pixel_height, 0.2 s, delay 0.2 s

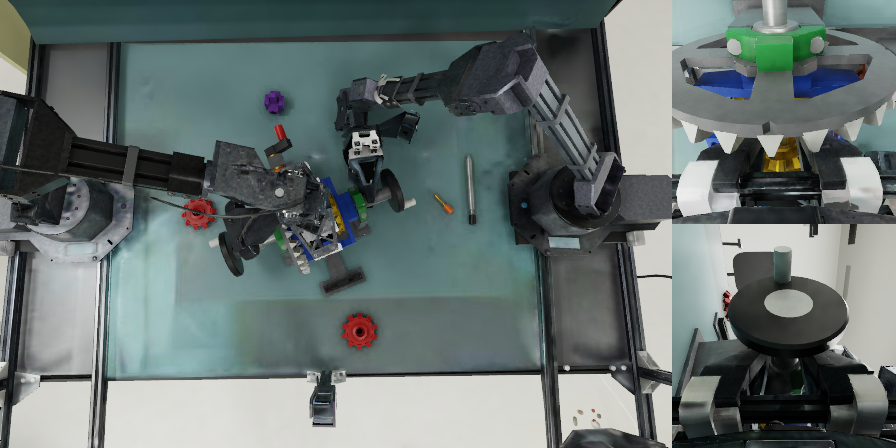R 72 708 167, 14 -14 -98, -2 -99 14, 25. L -19 691 126, 13 99 4, -37 1 93, 21. Camera 797, 2 99 16, 100 -2 0

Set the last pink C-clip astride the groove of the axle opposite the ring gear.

R369197090500500500501 L319217102500500500490
